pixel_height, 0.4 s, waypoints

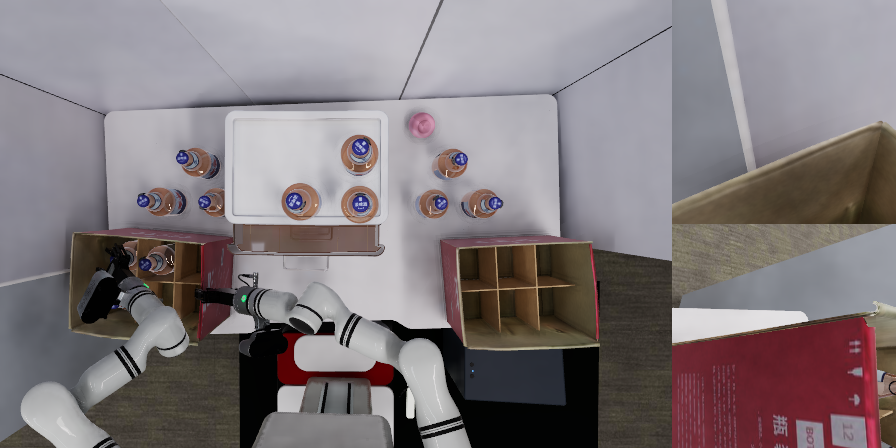R -320 1145 -179, -76 64 0, -64 -76 4, 23. L -543 1158 -115, -66 67 33, 45 0 89, 44. Camera 1400, -3 100 -2, 100 3 0

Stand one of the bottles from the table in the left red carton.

R205293255500500500477 L096264296501500500501
